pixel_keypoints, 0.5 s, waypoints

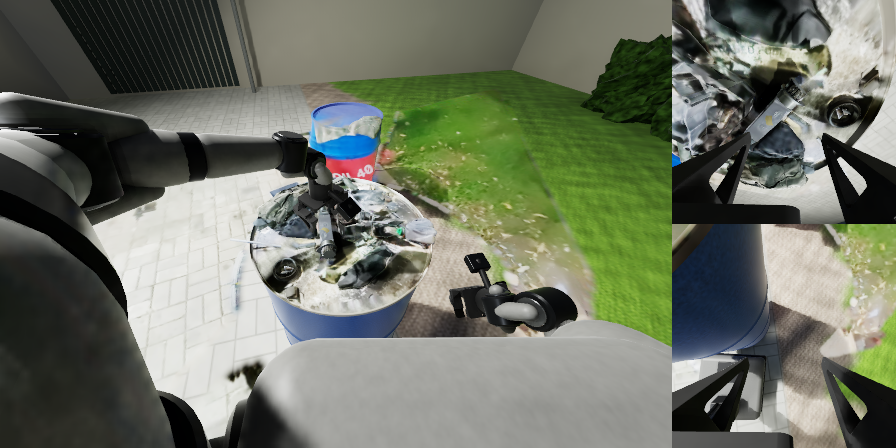R 358 197 606, 8 22 97, 98 -17 -5, 89. L -35 -12 614, 1 69 72, -67 54 -52, 87. Base. Camera 556, 0 -70 -72

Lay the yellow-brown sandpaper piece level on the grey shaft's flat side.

R659617500612614501653604500 L484442483471516482500481489 B500500500
